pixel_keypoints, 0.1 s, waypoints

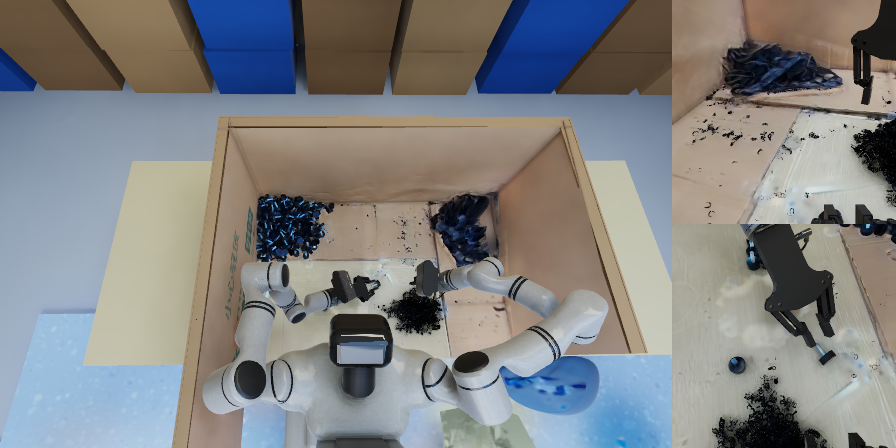R 258 217 1132, -36 30 88, 13 -92 37, 31. L 129 215 1189, 79 -9 61, 33 90 -29, 20. Camera 1237, 2 -37 -93

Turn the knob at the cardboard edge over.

R599589500577608500577586500 L511603497537605503537583492
